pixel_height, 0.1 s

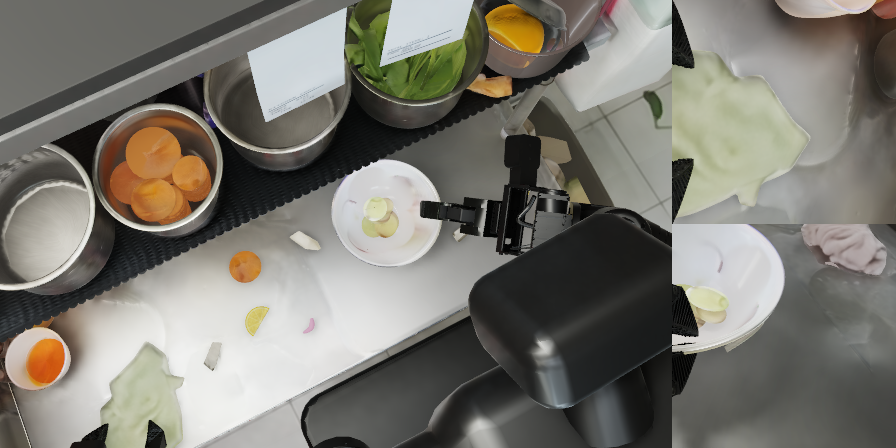R 149 1194 316, -58 76 31, 81 58 8, 6. L -334 1251 -31, -6 77 64, 100 0 8, 66. Camera 1273, 0 97 24, 100 0 0

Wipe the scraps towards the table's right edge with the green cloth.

R421193080501511500494 L131424014500499500499
